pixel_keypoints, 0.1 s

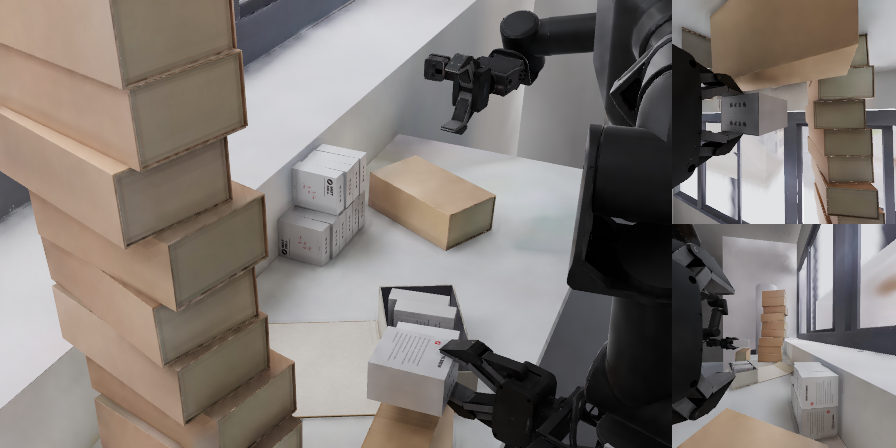R 196 -216 1564, -59 41 -70, 0 86 50, 106. L 136 172 1033, -76 -32 56, 1 -87 -49, 52. Camera 850, 0 -86 -50

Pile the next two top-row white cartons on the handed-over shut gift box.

R640291500611268499606370501 L711802492620717502619748483
